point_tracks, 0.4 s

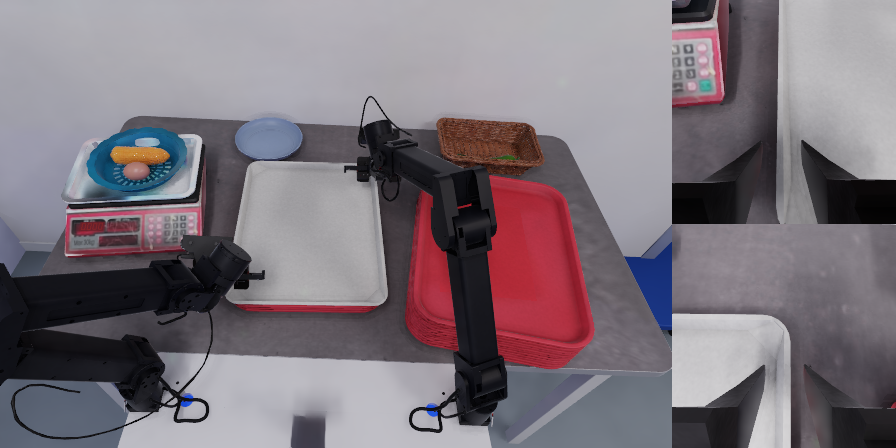R 104 -130 1122, -4 2 100, 100 2 4, 35. L -228 91 914, -4 -14 99, 100 3 4, 34. Camera 840, 4 -65 -76
0: (382.6, 166.6, 1.002)
1: (365.5, 173.5, 1.121)
2: (386.5, 174.0, 1.122)
10: (214.2, 282.6, 0.795)
11: (240.7, 267.3, 0.915)
12: (215.0, 266.7, 0.913)

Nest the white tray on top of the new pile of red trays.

0: (381.9, 172.0, 1.017)
1: (364.9, 178.2, 1.135)
2: (385.9, 178.7, 1.137)
10: (216.1, 287.9, 0.812)
11: (242.2, 272.2, 0.932)
12: (216.6, 271.6, 0.930)
